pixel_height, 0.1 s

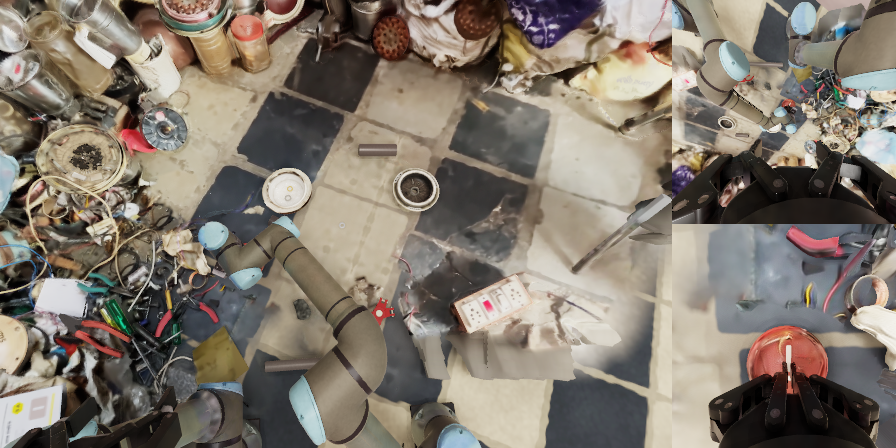R -319 1124 229, 0 100 0, -93 0 37, 7. L -239 427 -81, -6 88 47, -99 -1 -10, 87. Camera 1151, 0 95 31, 100 0 0

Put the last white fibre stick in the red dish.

R245260027500500500502
